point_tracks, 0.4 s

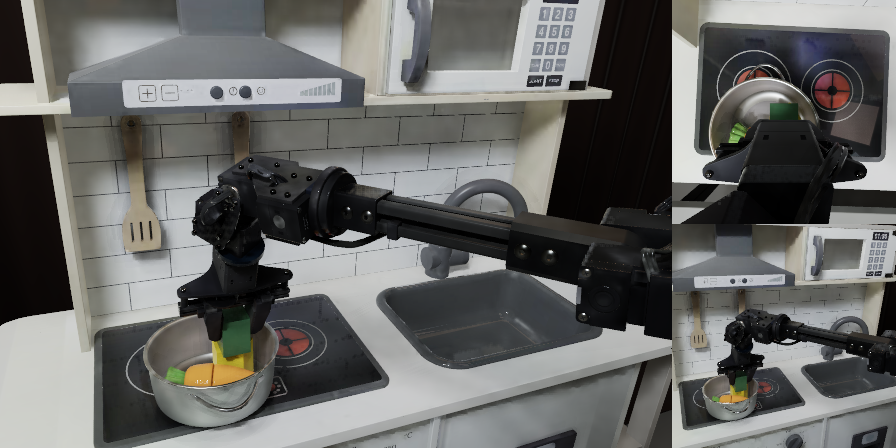R -95 89 508, -18 74 65, 91 -13 39, 25. Camera 351, 4 -93 -38
0: (242.2, 225.1, 0.430)
1: (209.0, 325.7, 0.499)
2: (257.3, 316.1, 0.517)

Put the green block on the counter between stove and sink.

0: (244.9, 215.3, 0.429)
1: (224.9, 315.0, 0.503)
2: (246.3, 310.9, 0.511)
